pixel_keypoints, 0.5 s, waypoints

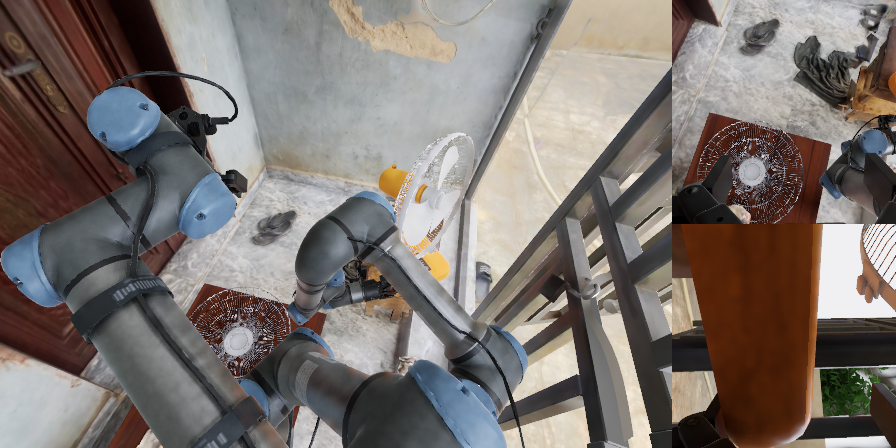R 261 215 1186, 98 -19 9, -5 -62 -78, 88. L -248 -63 677, 1 20 98, 100 -2 0, 88. Camera 1153, 0 -63 -77

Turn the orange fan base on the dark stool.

R532594499562593496565574503
